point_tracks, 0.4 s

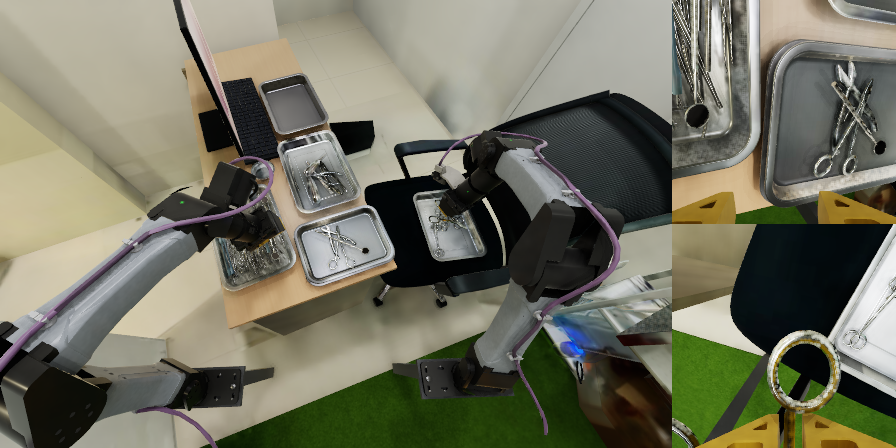R 307 -40 752, -23 41 88, 82 -41 40, 5. L -153 22 634, 31 15 94, 83 -53 -18, 30. Camera 736, 0 -45 -89
0: (475.4, 186.8, 0.646)
1: (443.1, 211.4, 0.747)
2: (448.9, 208.0, 0.757)
10: (238.1, 226.0, 0.521)
11: (279.6, 227.8, 0.629)
12: (262.9, 239.0, 0.639)

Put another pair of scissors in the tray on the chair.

0: (489.9, 187.0, 0.673)
1: (456.9, 208.7, 0.777)
2: (461.0, 205.2, 0.786)
10: (257.4, 220.5, 0.534)
11: (290.2, 223.9, 0.647)
12: (275.2, 237.4, 0.649)
